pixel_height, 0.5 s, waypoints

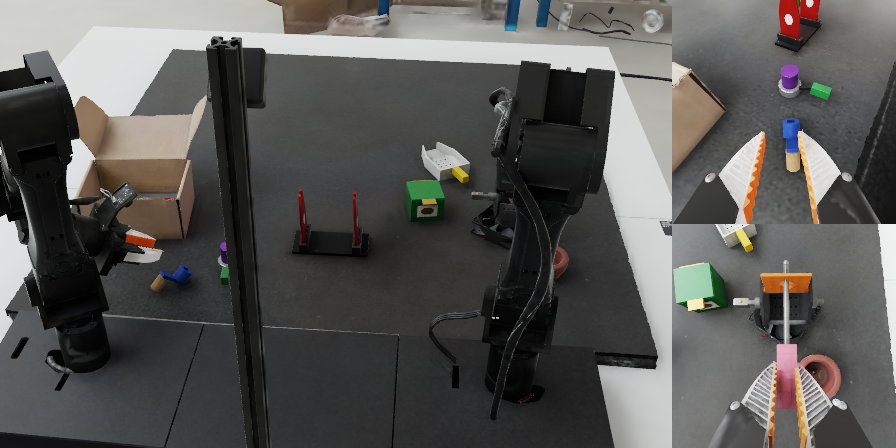R 290 684 1015, 5 86 51, 100 0 -10, 16. L -283 735 953, 73 53 43, 48 4 -88, 28. Camera 813, 0 59 81, 100 0 0

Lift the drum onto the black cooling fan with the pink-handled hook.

R521206112499501499484 L150248078500500500501
